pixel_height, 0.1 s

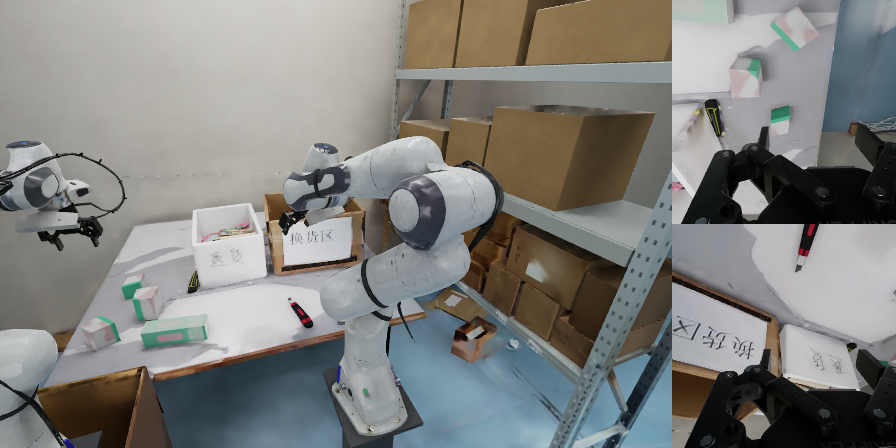R -138 479 1008, -32 88 35, -72 1 -69, 88. L -789 481 885, -8 97 24, -96 -1 -29, 88. Camera 808, 0 41 91, 100 0 0

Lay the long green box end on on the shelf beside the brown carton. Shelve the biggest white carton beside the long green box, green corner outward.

R283232318499487502500 L095247307491500495500
